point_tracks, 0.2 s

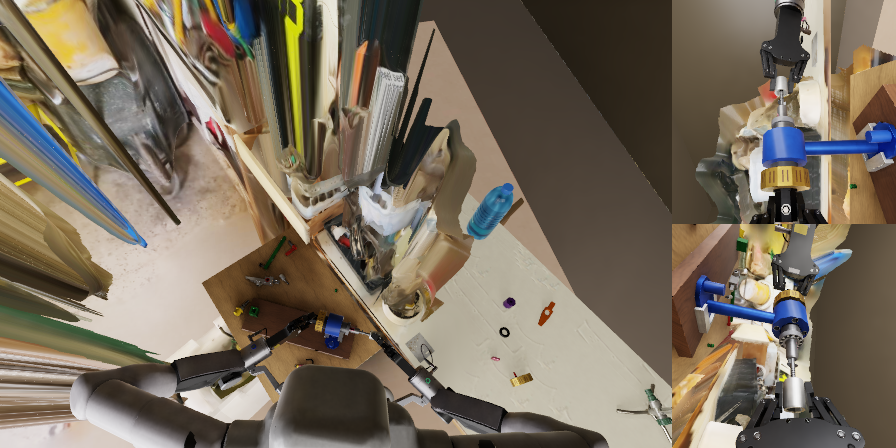R 110 314 1086, -72 -67 19, -4 -23 -97, 24. L -70 268 1106, 84 -47 27, -1 47 88, 24. Camera 1202, 1 -47 -88
0: (408.2, 369.1, 1.063)
1: (375.2, 336.8, 1.107)
2: (376.1, 337.5, 1.064)
10: (274.0, 342.0, 1.074)
11: (311.8, 320.6, 1.125)
12: (311.1, 316.5, 1.087)

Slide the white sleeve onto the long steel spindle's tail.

0: (406.8, 369.2, 1.062)
1: (374.3, 336.9, 1.095)
2: (374.7, 337.1, 1.076)
10: (274.0, 342.0, 1.074)
11: (311.6, 319.5, 1.115)
12: (311.3, 317.7, 1.097)
